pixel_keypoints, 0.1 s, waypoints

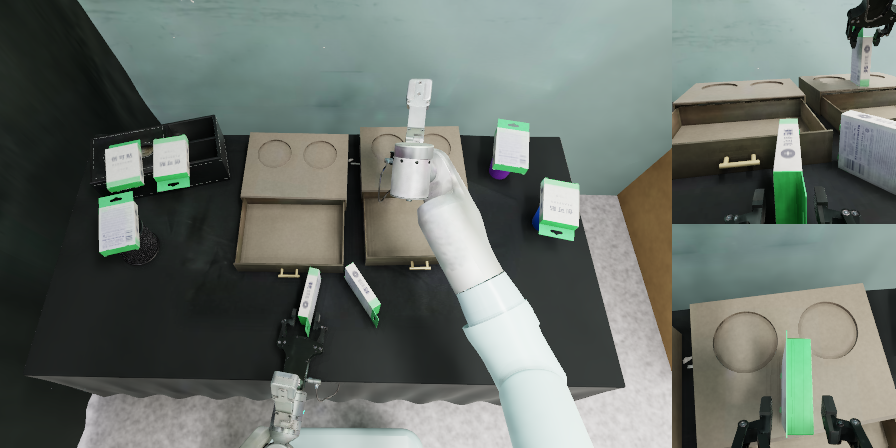R 159 -140 918, 17 -23 96, 98 12 -15, 39. L -62 191 889, 16 -89 43, 99 13 -10, 39. Camera 916, -2 -44 -90

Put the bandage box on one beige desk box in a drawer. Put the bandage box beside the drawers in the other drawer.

R576408505566398503587401505 L458729502481640503459635501
